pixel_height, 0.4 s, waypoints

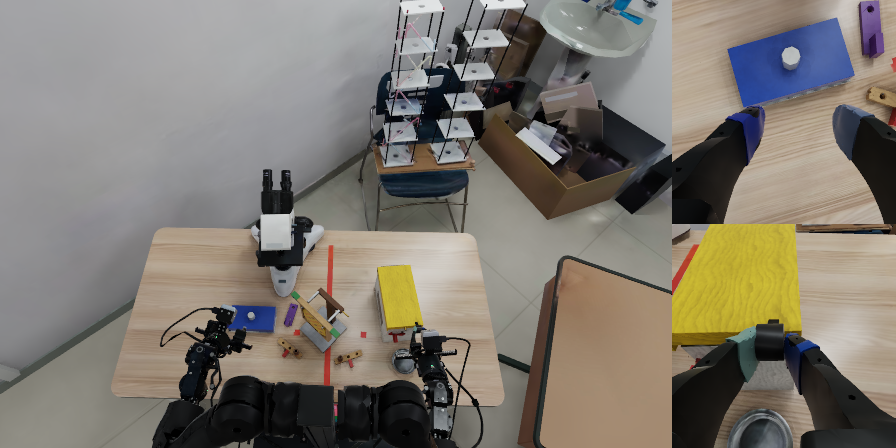R 244 1146 352, -7 40 91, 100 0 8, 16. L -287 1179 369, 20 77 61, 95 1 -31, 45. Camera 1325, 1 85 52, 100 -1 0

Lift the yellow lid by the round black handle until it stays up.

R422314249503500500493 L236327146500500500499
